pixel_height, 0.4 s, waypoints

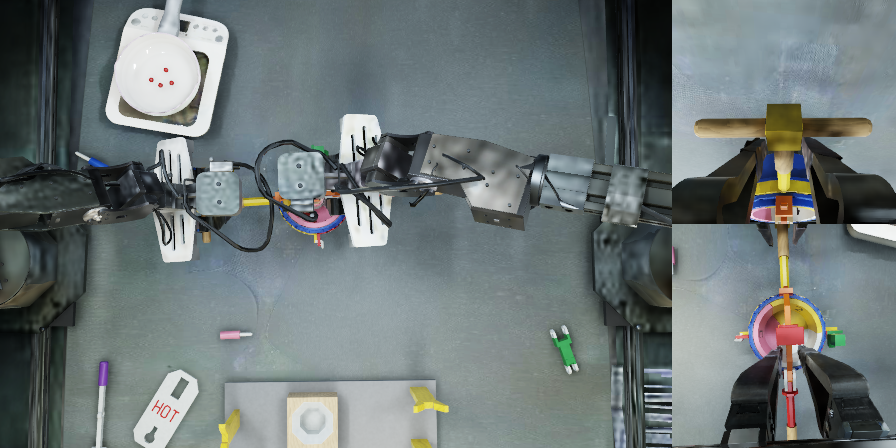R -6 737 89, -47 88 -2, -6 -2 100, 14. L -153 785 80, 49 87 4, -6 -1 100, 26. Camera 849, 0 100 7, 100 0 0

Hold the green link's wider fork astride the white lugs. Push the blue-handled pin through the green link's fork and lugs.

R341192134500499499502 L210202088501501500502
